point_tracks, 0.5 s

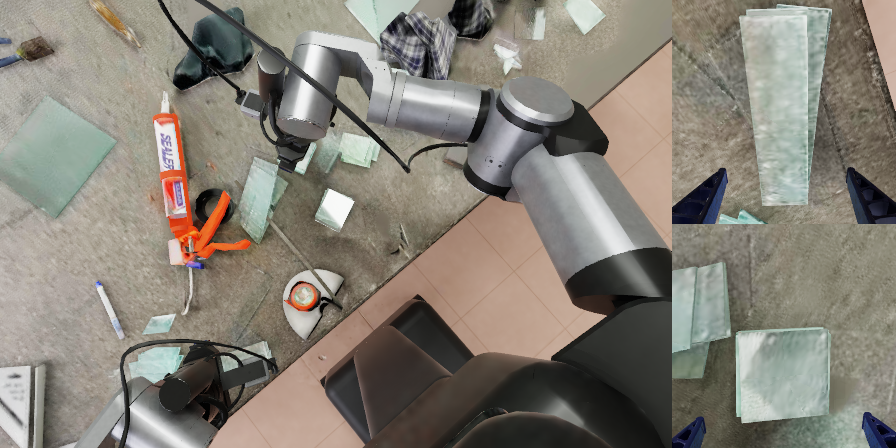R -77 -163 767, -23 4 97, 39 -91 13, 86. L -217 280 718, 1 15 99, 27 95 -15, 70. Camera 822, 0 -14 -99
0: (307.1, 125.8, 0.650)
1: (287.1, 166.8, 0.760)
2: (308.3, 120.3, 0.774)
10: (197.5, 390.1, 0.599)
11: (226.7, 396.2, 0.711)
12: (215.7, 348.4, 0.724)

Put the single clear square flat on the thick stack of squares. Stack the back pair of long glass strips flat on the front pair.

0: (314.7, 116.9, 0.597)
1: (291.3, 162.7, 0.707)
2: (314.6, 111.6, 0.721)
10: (172.3, 402.1, 0.549)
11: (207.4, 407.6, 0.661)
12: (195.8, 354.4, 0.674)
